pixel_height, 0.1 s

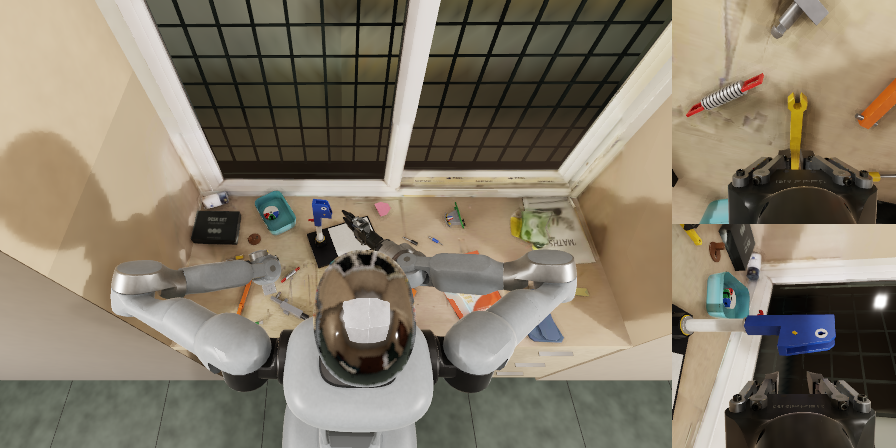R 9 1065 652, -63 17 76, -11 -98 14, 33. L -281 1299 599, -14 86 48, -96 0 -28, 12. Camera 1309, -2 86 50, 100 2 0

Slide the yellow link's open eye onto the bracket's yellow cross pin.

R345216245500500500501 L267262011500500500488
